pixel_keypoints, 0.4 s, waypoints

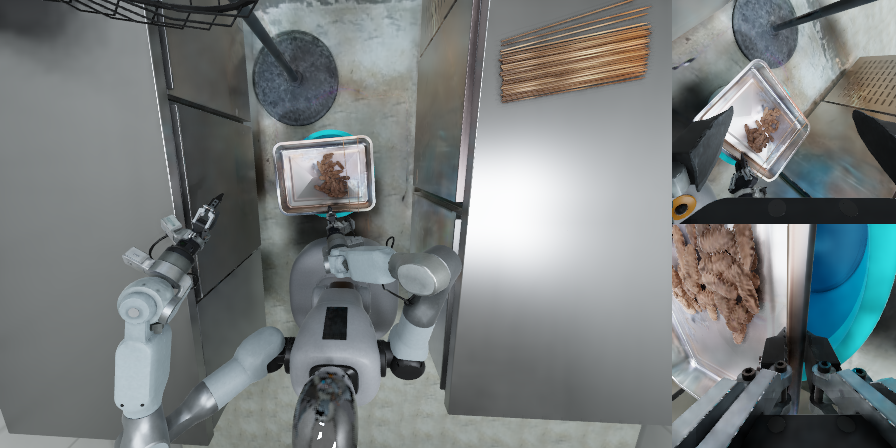R -26 -66 1137, -15 -66 73, 10 73 68, 12. L -320 -55 755, 25 -73 64, 45 -50 -74, 91. Camera 1502, -7 22 -97

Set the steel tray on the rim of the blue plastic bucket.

R502502519497472522497477514 L360519500388452496383487504
